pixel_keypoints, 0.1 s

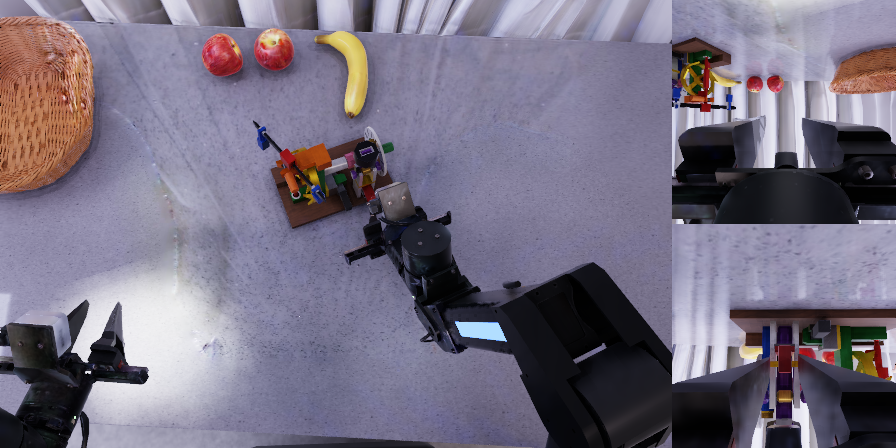R 71 -23 760, -32 -59 74, -93 34 -12, 22. L -291 109 573, 6 -72 69, -100 -6 2, 38. Camera 766, 0 -34 -94

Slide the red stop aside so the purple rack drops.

R586569463565489470538504469 L219776501241629500291634500
